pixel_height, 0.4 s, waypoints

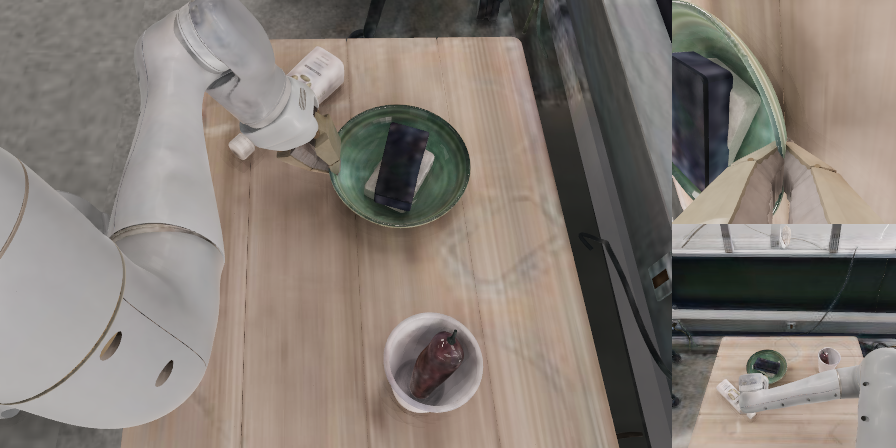R 1 688 444, 56 83 0, -83 56 2, 8. Camera 731, 0 89 45, 100 0 0

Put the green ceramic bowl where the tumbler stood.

R335167040500500499536
